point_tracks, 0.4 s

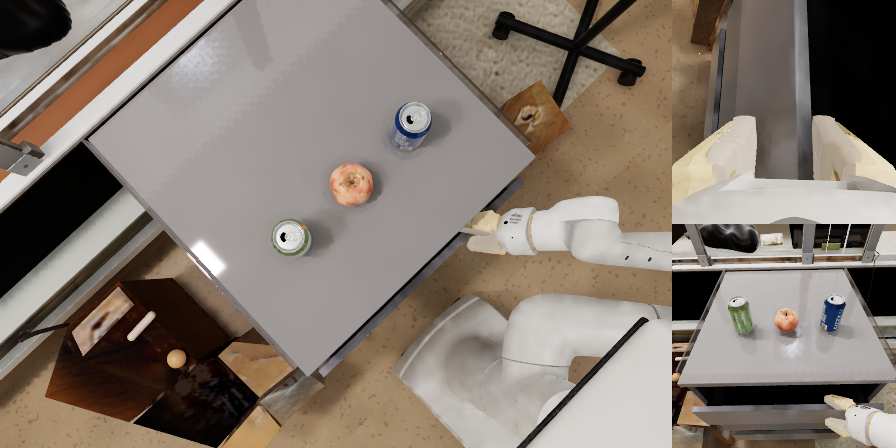R 285 22 1149, -74 5 67, -55 -63 -55, 55. Camera 1001, 0 -8 -100
0: (517.8, 232.0, 1.069)
1: (471.7, 244.3, 1.170)
2: (457.9, 223.4, 1.129)

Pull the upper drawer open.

0: (530.4, 243.7, 1.061)
1: (487.1, 259.4, 1.165)
2: (471.0, 237.7, 1.133)
